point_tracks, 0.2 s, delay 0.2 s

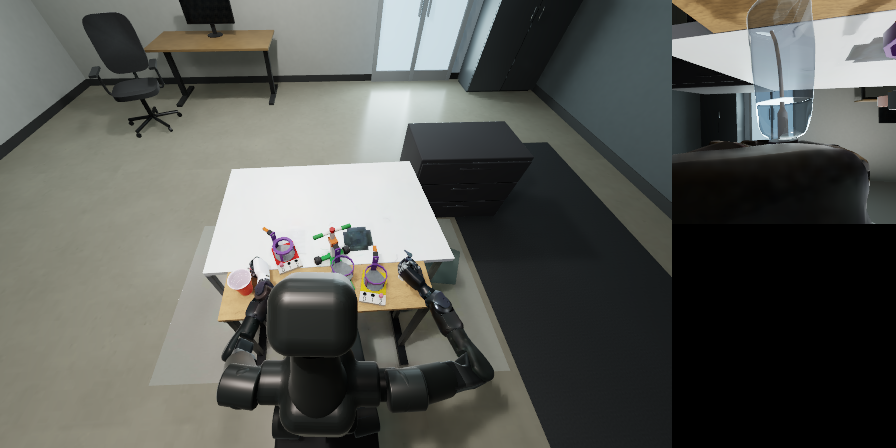R 311 155 1137, 13 -53 84, -99 -12 8, 23, tips -54 93 165, -58 136 178, -50 91 113, -69 94 108, -86 95 101. L -404 217 1282, -85 18 50, 20 -77 61, 13, tips -4 121 150, -4 160 159, 16 107 102, 27 112 103, 43 113 105. Camera 1141, 0 -63 -78
0: (411.4, 279.9, 1.036)
1: (413.4, 260.8, 1.135)
2: (403.3, 259.5, 1.138)
3: (-0.054, 0.093, 0.165)
4: (-0.058, 0.136, 0.178)
5: (-0.050, 0.091, 0.113)
6: (-0.069, 0.094, 0.108)
7: (-0.086, 0.095, 0.101)
10: (270.4, 266.3, 1.222)
11: (253.9, 265.9, 1.293)
12: (251.2, 271.9, 1.272)
13: (-0.004, 0.121, 0.150)
14: (-0.004, 0.160, 0.159)
15: (0.016, 0.107, 0.102)
16: (0.027, 0.112, 0.103)
17: (0.043, 0.113, 0.105)

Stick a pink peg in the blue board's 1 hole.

0: (409.3, 284.0, 1.064)
1: (415.6, 266.0, 1.162)
2: (397.7, 263.4, 1.168)
4: (-0.059, 0.139, 0.179)
10: (270.0, 263.8, 1.206)
11: (252.7, 264.5, 1.273)
12: (250.9, 268.6, 1.259)
